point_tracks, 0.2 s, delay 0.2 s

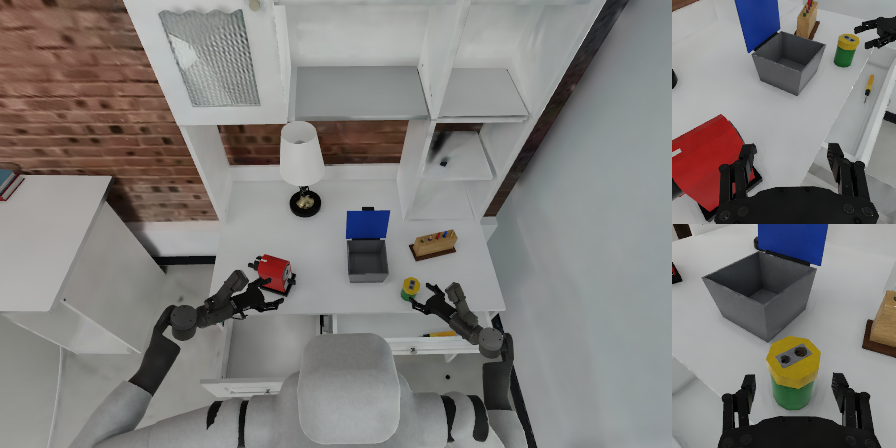R 274 224 1203, -59 -42 69, 78 -51 35, 71. L -182 196 1088, 77 -20 60, 55 69 -47, 69. Camera 1195, 1 -57 -82
0: (450.1, 315.0, 1.120)
1: (410.5, 301.4, 1.187)
2: (430.2, 285.0, 1.219)
10: (235.8, 304.6, 1.016)
11: (281.2, 302.8, 1.067)
12: (266.9, 279.4, 1.109)

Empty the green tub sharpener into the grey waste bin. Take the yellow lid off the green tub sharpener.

0: (452.4, 319.9, 1.131)
1: (412.8, 306.9, 1.198)
2: (432.3, 290.3, 1.231)
10: (235.8, 304.6, 1.016)
11: (281.4, 303.0, 1.067)
12: (266.8, 279.2, 1.109)
